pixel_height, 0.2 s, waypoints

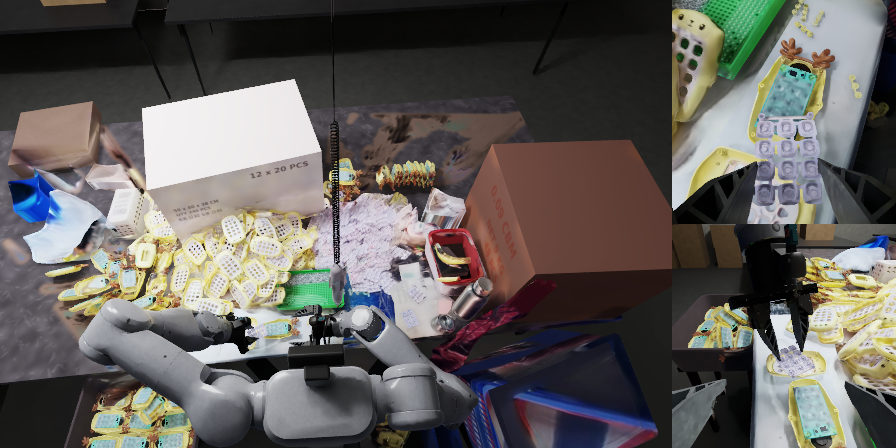R -138 1247 383, -91 40 5, 5 -2 100, 82. L -283 1336 393, 43 87 23, 49 -1 -87, 41. Camera 1407, 0 85 53, 100 0 0

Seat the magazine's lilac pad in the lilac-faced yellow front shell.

R299331161499503509501 L252335067500481500493
